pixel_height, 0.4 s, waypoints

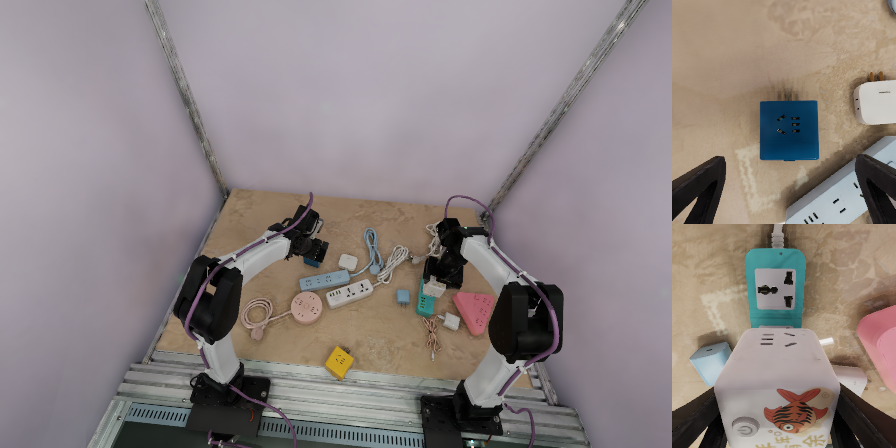R 346 772 400, 1 100 0, 94 -1 -33, 57. L -65 756 517, 17 86 47, 93 1 -36, 87. Camera 871, 2 77 64, 100 -3 0

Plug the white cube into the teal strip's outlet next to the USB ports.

R436283097500500500459 L310248115500500500501
